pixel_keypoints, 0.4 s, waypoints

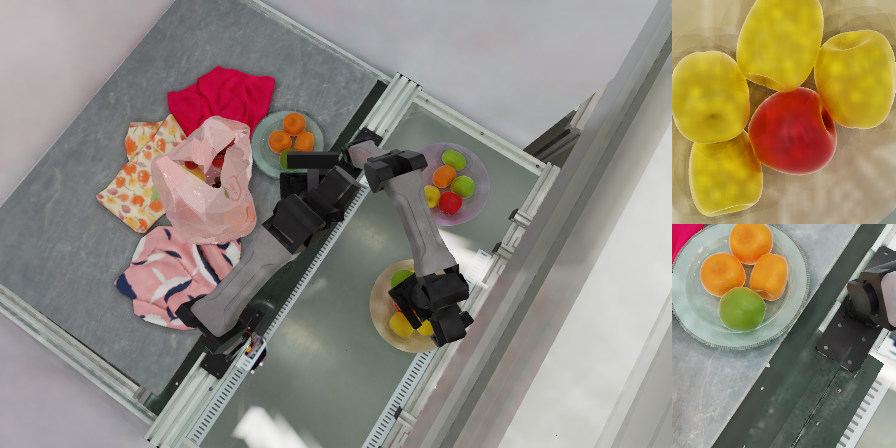R -51 -39 826, -7 -40 91, 100 -1 7, 74. L 165 141 912, 0 25 97, -82 55 -15, 60. Camera 1053, 0 -19 -98

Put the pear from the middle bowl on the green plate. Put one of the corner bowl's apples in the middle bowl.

R465561450449520463494522455 L568586543550604541571574538
